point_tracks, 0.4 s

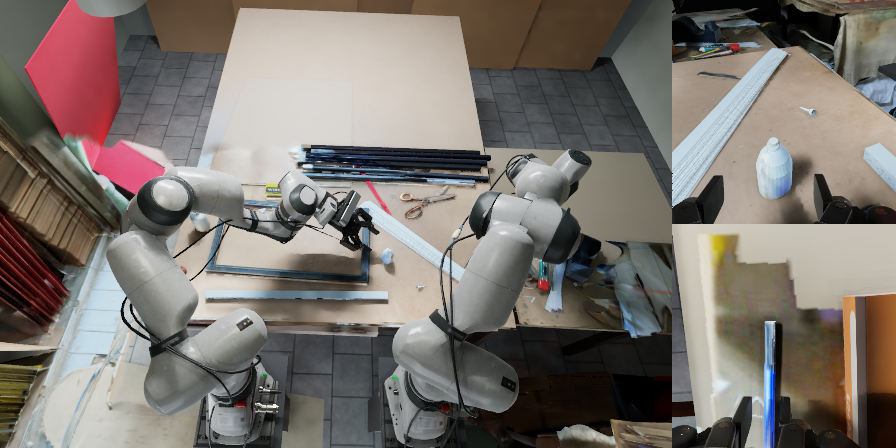R 683 -12 1370, -4 51 86, 99 13 -3, 24. L 121 57 1225, 79 56 24, -41 78 -47, 69. Camera 1169, 3 -50 -87
0: (539.3, 202.4, 1.267)
1: (516.6, 220.0, 1.370)
2: (528.7, 221.6, 1.369)
10: (344.0, 220.7, 1.195)
11: (367.9, 252.4, 1.204)
12: (377.7, 230.7, 1.245)

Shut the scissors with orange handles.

0: (540.9, 191.9, 1.219)
1: (517.7, 211.8, 1.321)
2: (530.1, 212.1, 1.322)
10: (344.0, 220.8, 1.195)
11: (367.8, 252.4, 1.204)
12: (377.6, 230.7, 1.245)
